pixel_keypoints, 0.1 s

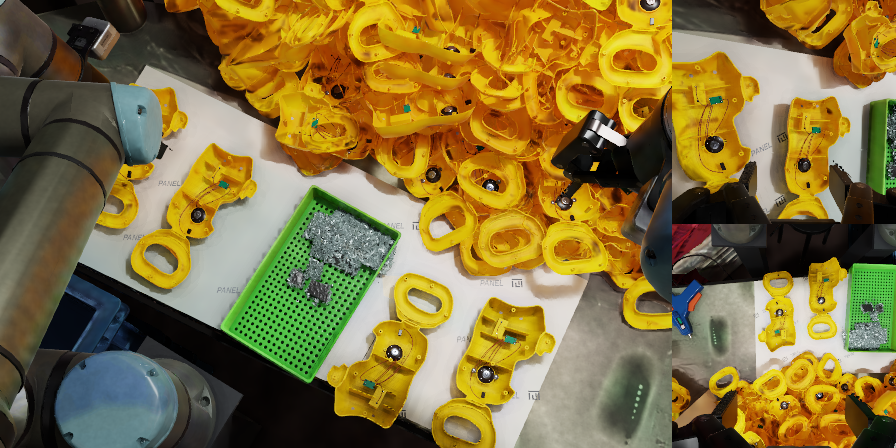R 245 -9 607, -1 32 95, -86 -48 16, 87. L -260 -106 937, 33 34 88, 85 29 -44, 62. Camera 998, 0 -32 -95

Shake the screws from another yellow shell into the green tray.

R845399500840530500723439501 L234295469326381466266352479
